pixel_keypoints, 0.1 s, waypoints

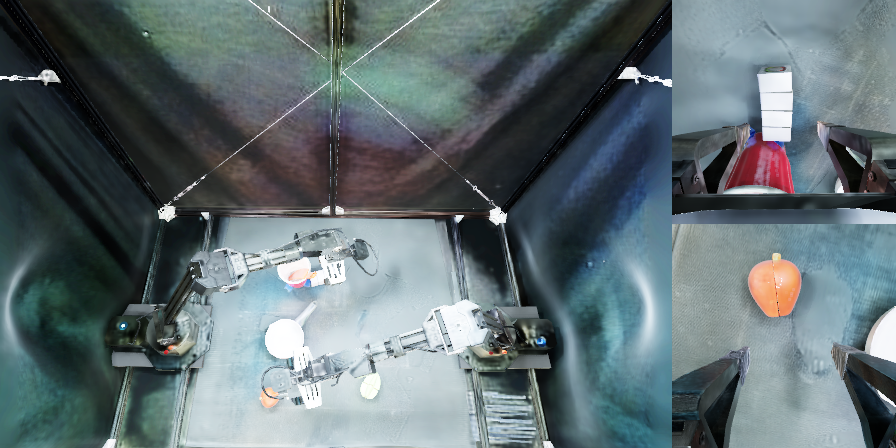R -125 450 1080, -56 50 67, -26 -86 43, 64. L -32 150 1211, -10 47 88, 28 86 -43, 64. Camera 1235, 2 -45 -89

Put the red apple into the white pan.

R471730481452771479446723481 L495546500494587499487550499
